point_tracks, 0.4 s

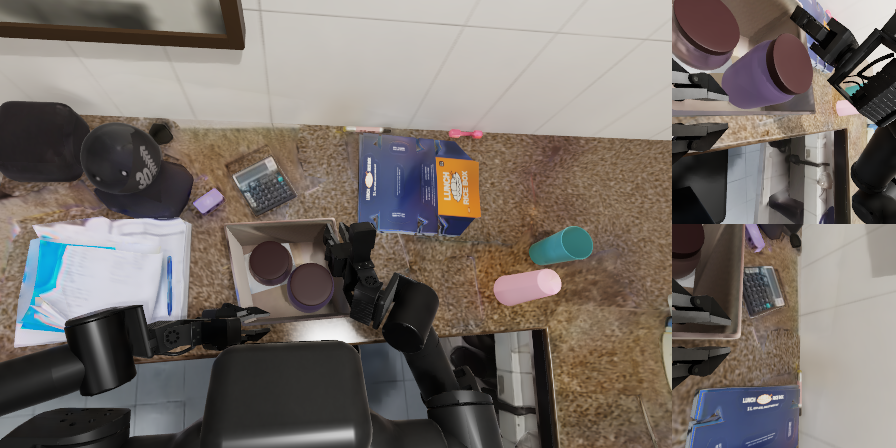R -1 16 883, -28 -61 74, 96 -10 27, 25. L -161 212 812, 69 8 72, 8 98 -18, 25. Camera 992, 11 -28 -96
0: (351.5, 266.2, 0.793)
1: (326.4, 231.7, 0.876)
2: (344.7, 229.7, 0.889)
10: (209.0, 329.9, 0.725)
11: (261.5, 333.8, 0.808)
12: (260.6, 312.0, 0.816)

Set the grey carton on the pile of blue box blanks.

0: (351.5, 265.9, 0.795)
1: (331.7, 230.8, 0.881)
2: (339.9, 229.9, 0.887)
10: (209.3, 330.2, 0.726)
11: (261.4, 328.1, 0.811)
12: (261.1, 318.5, 0.814)
